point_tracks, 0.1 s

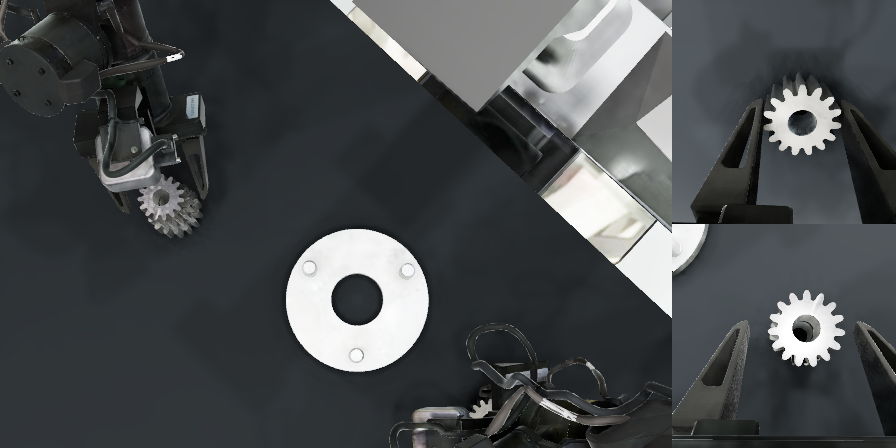R -155 -27 793, 14 79 60, -98 18 -1, 63. L 143 183 816, -24 15 96, -2 -99 15, 42. Camera 855, 0 -15 -99
0: (125.4, 75.1, 0.721)
1: (208.4, 185.2, 0.793)
2: (117.8, 202.1, 0.792)
10: (551.6, 431.4, 0.701)
11: (488.6, 387.3, 0.821)
12: (491.9, 455.6, 0.812)

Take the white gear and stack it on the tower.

0: (125.9, 50.4, 0.693)
1: (212.3, 172.7, 0.757)
2: (116.6, 190.9, 0.756)
10: (550.4, 433.1, 0.653)
11: (483.0, 412.0, 0.769)
12: (484.6, 435.5, 0.766)
